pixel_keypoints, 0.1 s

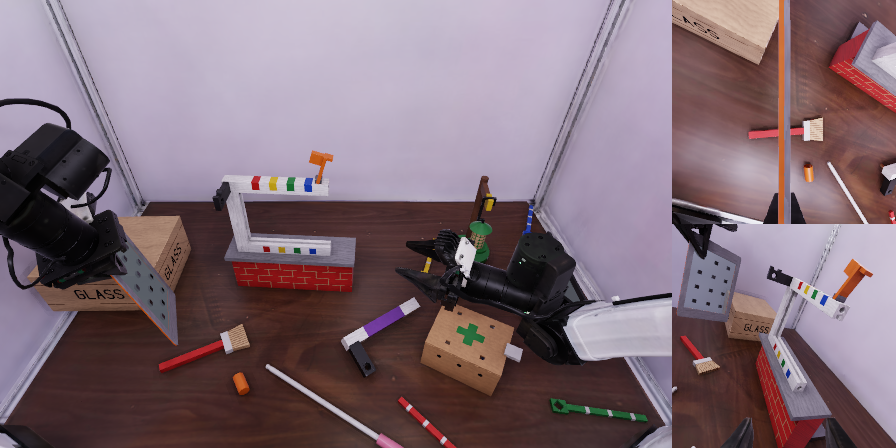R 118 57 621, -90 -28 34, 41 -83 38, 45. L -321 66 564, 8 45 89, 88 -45 15, 4. Camera 663, -1 -77 -64

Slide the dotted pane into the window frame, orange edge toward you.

R628571499546566459557511441 L243494516320544497311557501
